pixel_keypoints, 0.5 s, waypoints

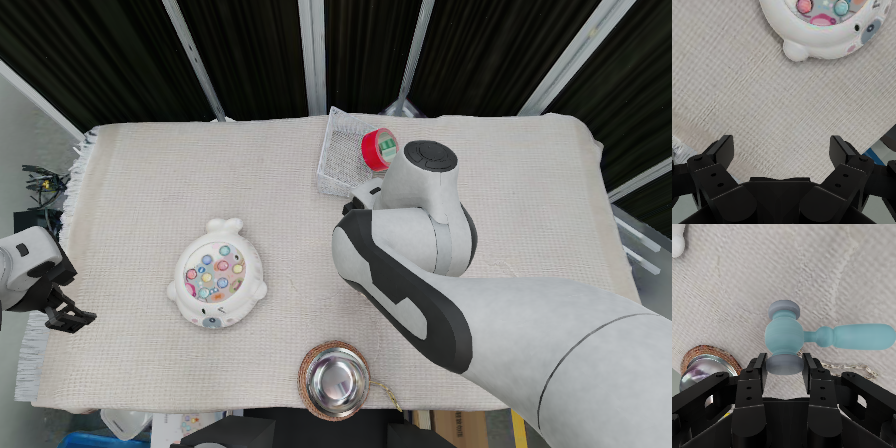R 74 86 731, -14 53 84, 79 -45 42, 31. L -472 138 664, 3 36 93, 66 70 -29, 84. Camera 859, -1 -36 -93

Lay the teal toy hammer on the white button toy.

R480561472461580499469571481 L190593500257645500232581500
